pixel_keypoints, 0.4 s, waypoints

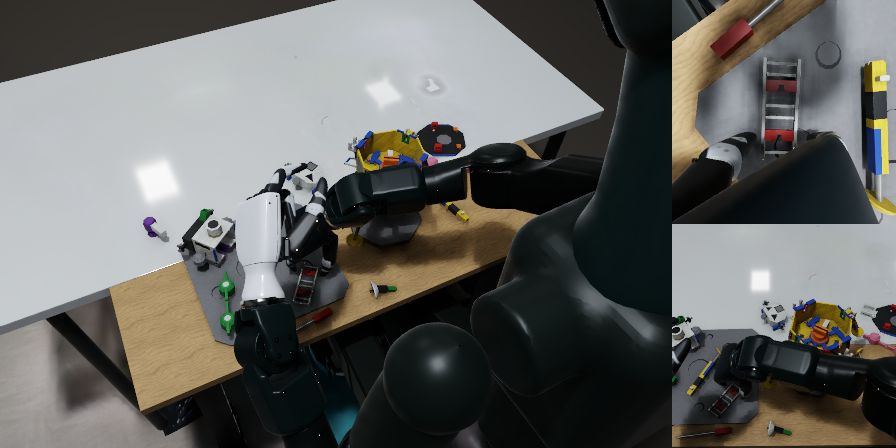R -56 90 1067, -7 74 67, -99 -14 5, 45, tips -28 47 215, -21 107 209, -28 67 143, -46 80 131, -69 89 130. L -31 -70 755, 59 -77 24, -79 -61 -5, 23, tips 8 71 218, 2 115 214, 16 73 153, 34 84 140, 58 94 142. Camera 901, 0 -63 -78

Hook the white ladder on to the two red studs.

R474501500478571501465569499t498508499i499495499 L424525502463407501492440500t500502500i500499500
